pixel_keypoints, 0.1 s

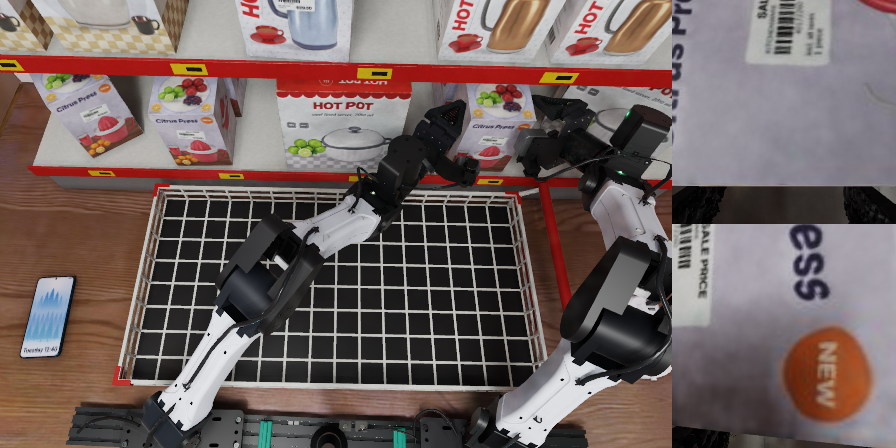R 350 -195 793, -50 -64 58, 5 -69 -72, 62. L 214 -193 799, 63 -71 30, -7 34 94, 62. Camera 864, 1 -41 -91

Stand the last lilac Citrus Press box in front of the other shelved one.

R732391509667368500682313505 L587418499624374491638340497
